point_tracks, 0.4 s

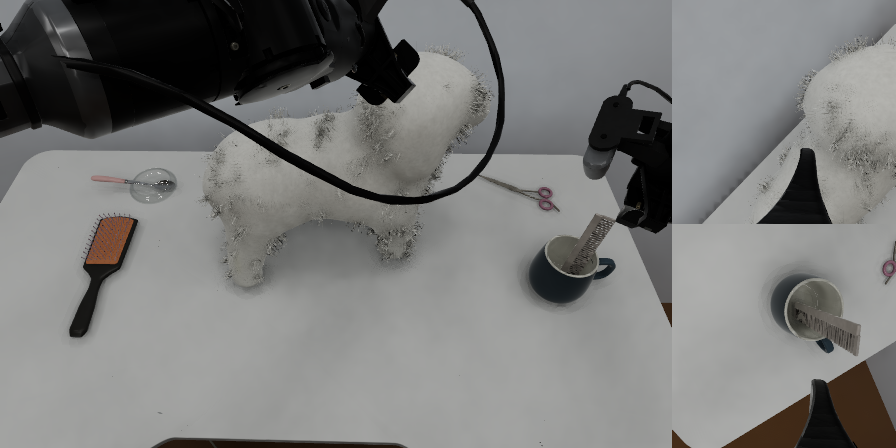R 359 -27 580, 4 42 91, 49 -80 35, 45. L 29 -172 452, 32 -22 92, 68 73 -6, 70. Camera 708, -1 -62 -79
0: (697.1, 145.3, 0.471)
1: (626.4, 223.5, 0.569)
2: (640.9, 181.2, 0.591)
10: (323.0, 19.3, 0.342)
11: (400.4, 74.8, 0.449)
12: (334.6, 7.7, 0.455)

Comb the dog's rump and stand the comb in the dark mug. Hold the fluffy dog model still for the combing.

0: (701.1, 143.0, 0.467)
1: (629.1, 220.8, 0.566)
2: (644.2, 177.6, 0.587)
10: (323.1, 19.3, 0.342)
11: (400.6, 74.9, 0.449)
12: (334.5, 7.6, 0.455)
